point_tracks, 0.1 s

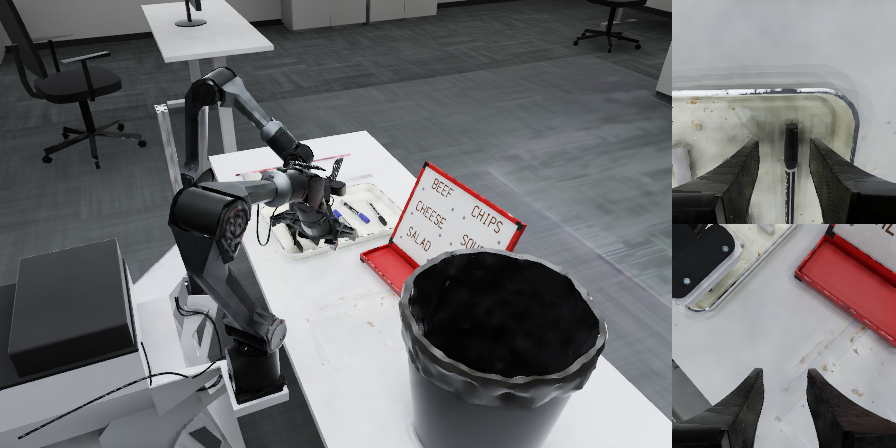R -22 37 1164, 19 49 85, 92 21 -33, 34. L -88 35 1398, 0 83 56, -92 22 -33, 38. Camera 840, -1 -83 -55
0: (313.3, 213.1, 1.062)
1: (314.4, 238.7, 1.173)
2: (337.2, 244.2, 1.155)
10: (300.4, 197.8, 1.331)
11: (291.6, 240.1, 1.389)
12: (312.5, 235.0, 1.408)

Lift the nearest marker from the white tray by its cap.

0: (313.2, 213.1, 1.062)
1: (314.5, 238.7, 1.173)
2: (337.2, 244.1, 1.155)
10: (299.4, 201.2, 1.337)
11: (290.1, 243.1, 1.395)
12: (310.5, 238.1, 1.414)
